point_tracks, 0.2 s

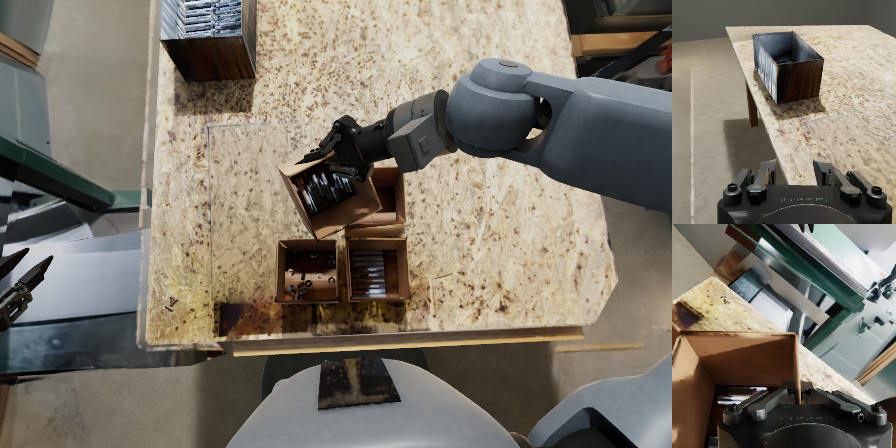R -55 -92 628, -77 11 63, -40 -86 -33, 3. L -449 50 607, 25 -64 73, 96 28 -8, 39. Camera 861, 0 -22 -98
0: (363.5, 146.5, 0.552)
1: (303.7, 171.4, 0.632)
2: (297.4, 157.9, 0.624)
10: (-39.2, 323.0, 0.519)
11: (52.8, 263.2, 0.604)
12: (17.3, 251.9, 0.609)

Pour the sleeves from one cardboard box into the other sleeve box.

0: (383.3, 158.2, 0.549)
1: (316.0, 180.6, 0.620)
2: (309.6, 169.4, 0.610)
10: (-39.1, 323.1, 0.519)
11: (53.1, 263.4, 0.605)
12: (17.0, 251.9, 0.609)
